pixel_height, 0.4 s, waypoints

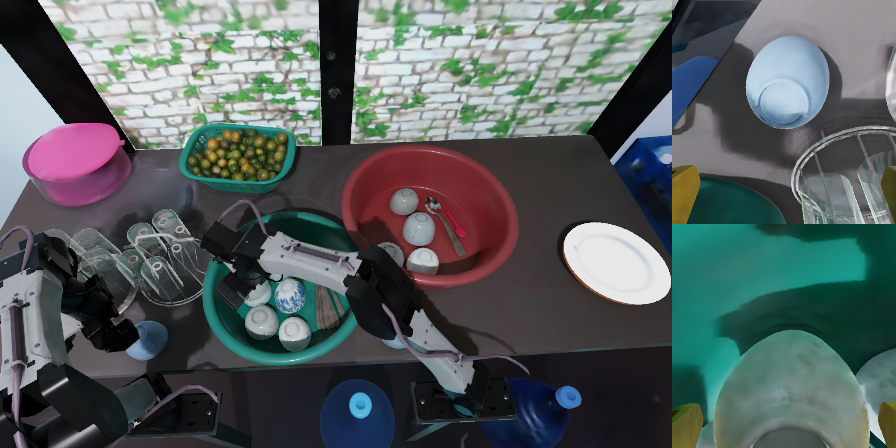R -215 796 384, -25 95 20, 61 0 79, 89. L -448 718 262, 6 100 6, -70 0 71, 93. Camera 865, -1 82 57, 100 1 0

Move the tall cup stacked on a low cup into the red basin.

R250281070500500500458 L118320147500500500499
